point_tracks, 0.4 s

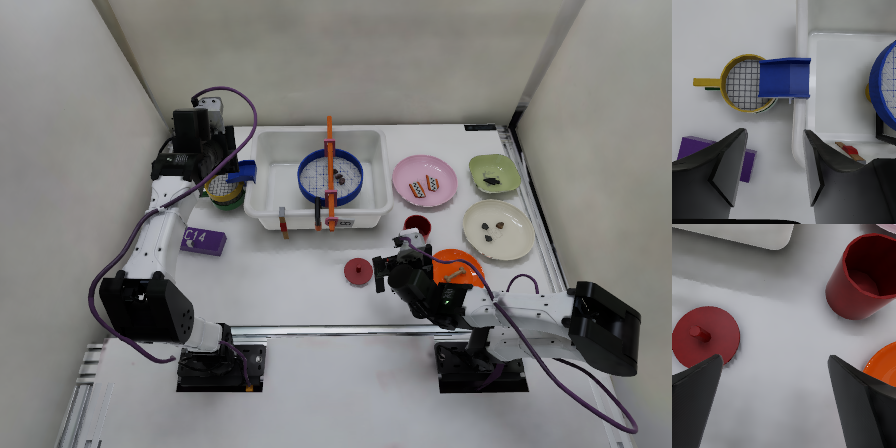R 149 100 960, -20 -53 83, 97 -24 8, 86. L -266 -149 899, -3 -36 93, 100 -6 1, 46. Camera 959, 0 -52 -85
0: (412.8, 296.7, 0.860)
1: (375.0, 269.3, 0.955)
2: (415.5, 258.8, 0.964)
10: (208.3, 172.5, 0.787)
11: (236.8, 159.6, 0.899)
12: (208.7, 161.2, 0.899)

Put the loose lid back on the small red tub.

0: (402.7, 289.3, 0.853)
1: (357.2, 278.8, 0.942)
2: (392.2, 257.2, 0.969)
10: (208.3, 172.5, 0.787)
11: (236.8, 159.6, 0.899)
12: (208.7, 161.3, 0.899)
